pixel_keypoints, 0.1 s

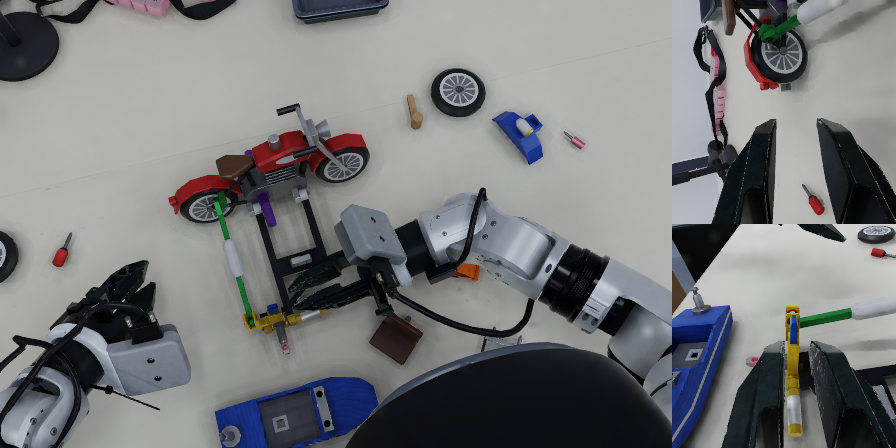R -33 68 635, -91 39 12, -30 -84 45, 14. L -181 53 618, 30 -56 77, 9 82 57, 23. Camera 684, 0 -34 -94

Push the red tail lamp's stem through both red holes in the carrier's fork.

R581533500473632499461579502 L203723504293610504269552505
